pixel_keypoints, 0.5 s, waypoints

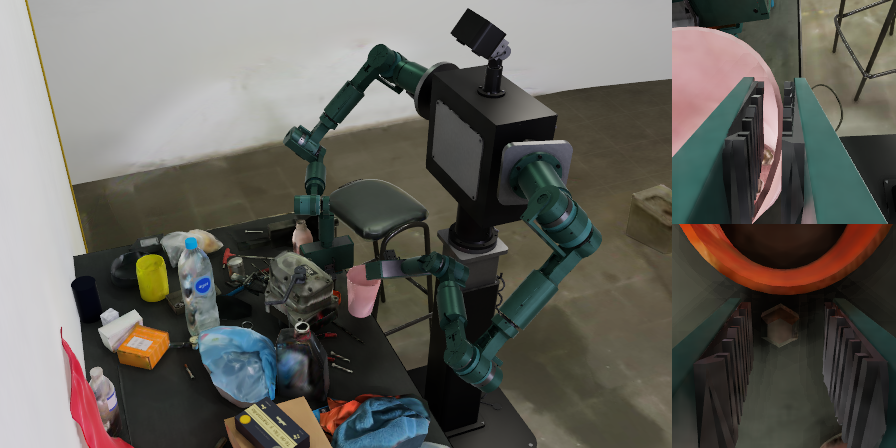R -27 192 2151, 0 82 57, -94 19 -27, 26. L 117 134 1977, -38 15 91, 92 -4 39, 8. Camera 1391, 0 -83 -56

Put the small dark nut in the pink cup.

R491548501496595500486599501 L563568500546572499539573501
